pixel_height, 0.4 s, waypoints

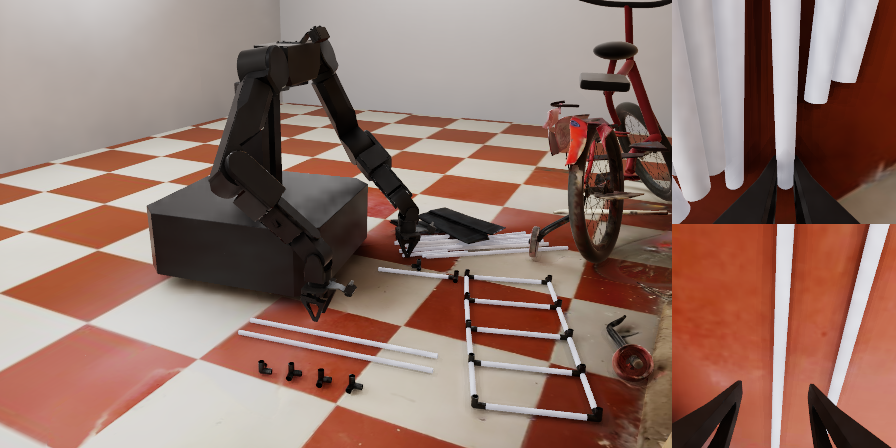R -47 809 1498, -1 100 0, -36 0 -93, 51. L 258 866 2055, -1 100 0, 22 0 -98, 12. Base. Camera 878, 0 34 94, 100 0 0

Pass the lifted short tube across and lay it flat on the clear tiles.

R331283147507500500502 L407253017500501501488
